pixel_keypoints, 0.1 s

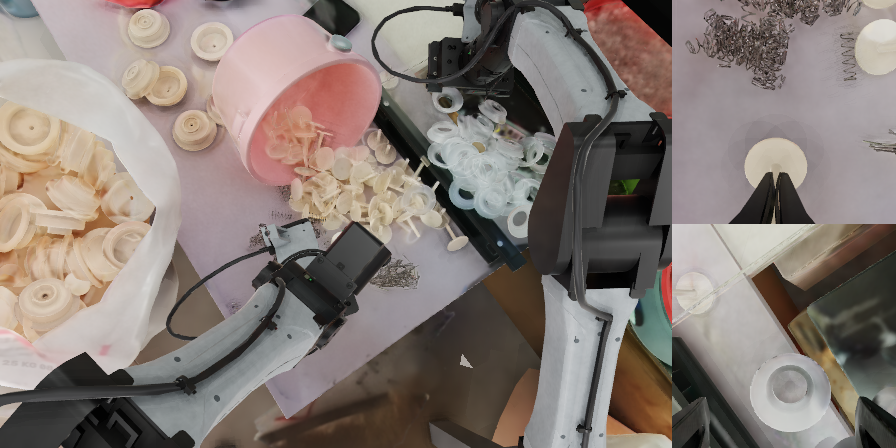R 177 -214 772, -15 1 99, 99 2 15, 73. L -33 98 711, -5 6 100, 94 -34 6, 3. Camera 775, 0 -27 -96

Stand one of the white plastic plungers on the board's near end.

R650262526587298522642304522 L472632531476616526464623525
